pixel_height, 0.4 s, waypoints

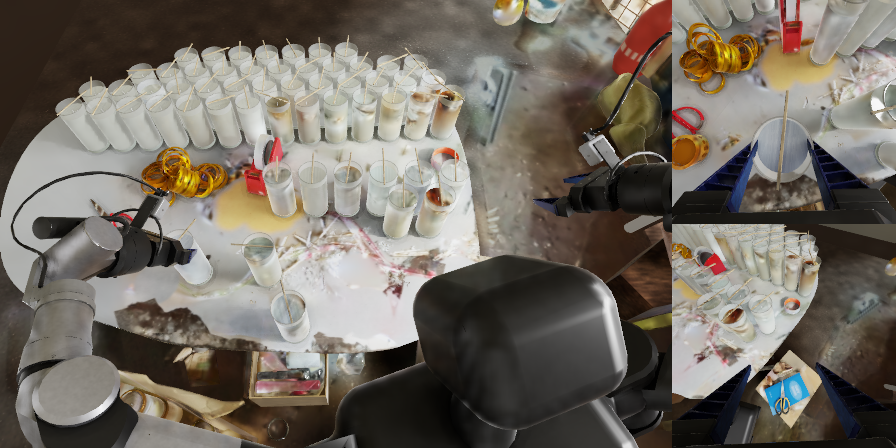R 459 670 490, -40 70 59, 83 0 56, 96. L -362 771 411, 19 82 54, 95 -1 -32, 71. Camera 921, -1 85 52, 100 1 0

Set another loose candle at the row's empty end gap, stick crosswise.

R553190251500500500501 L197220199502493500485
